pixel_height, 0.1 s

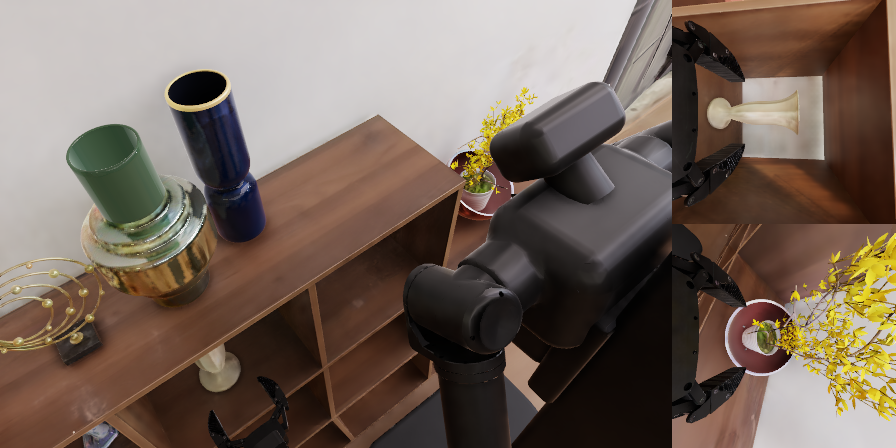R 445 994 920, -69 53 48, 57 0 82, 105. L -272 998 365, -61 0 79, 79 0 61, 105. Camera 1142, -4 78 63, 100 5 0

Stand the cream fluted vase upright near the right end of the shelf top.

R517186148500500500500 L227380145500500500500
